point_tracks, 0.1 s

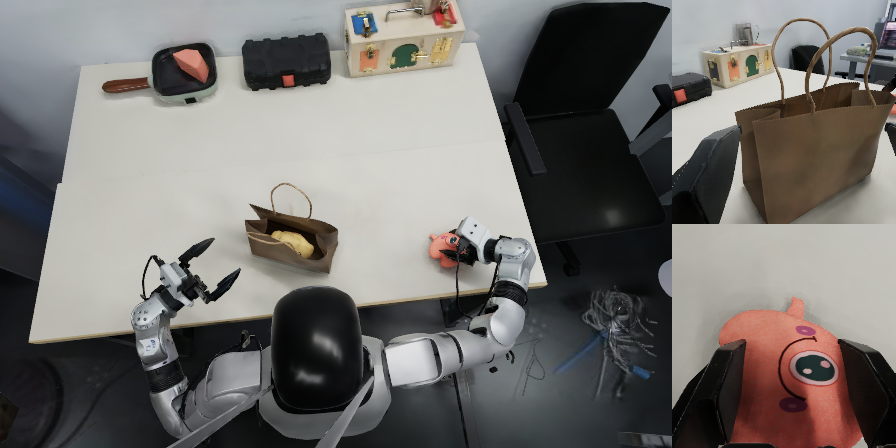R 268 43 993, -64 -12 76, 53 -78 33, 50. L -224 65 822, 74 -64 19, 66 68 -30, 80. Camera 976, -1 -38 -93
0: (495.7, 250.7, 0.902)
1: (442.2, 254.0, 0.982)
2: (455.2, 230.6, 1.004)
10: (172.4, 298.2, 0.799)
11: (237.5, 275.6, 0.807)
12: (207.9, 239.5, 0.837)

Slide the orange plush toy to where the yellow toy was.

0: (495.9, 251.7, 0.903)
1: (442.3, 255.0, 0.982)
2: (455.5, 231.5, 1.005)
10: (172.5, 298.1, 0.799)
11: (237.7, 275.6, 0.807)
12: (207.9, 239.3, 0.837)
